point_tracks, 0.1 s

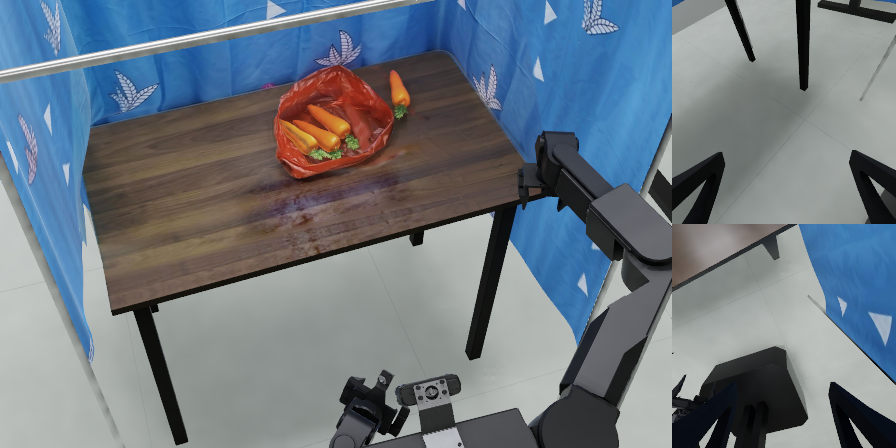R 431 -40 1751, 1 66 76, 100 6 -6, 69. L 102 372 1829, 36 -23 90, 86 46 -23, 99. Base. Camera 1400, 0 -66 -76
0: (552.4, 164.4, 1.661)
1: (520.0, 203.8, 1.754)
2: (563.2, 206.2, 1.749)
10: (364.6, 418.4, 1.721)
11: (406.7, 408.0, 1.815)
12: (359.2, 380.7, 1.842)
base: (0.000, 0.000, 0.000)

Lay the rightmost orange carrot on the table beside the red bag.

0: (552.8, 161.6, 1.661)
1: (520.7, 201.2, 1.754)
2: (564.2, 203.8, 1.748)
10: (365.4, 418.3, 1.719)
11: (407.6, 407.9, 1.814)
12: (360.2, 380.3, 1.841)
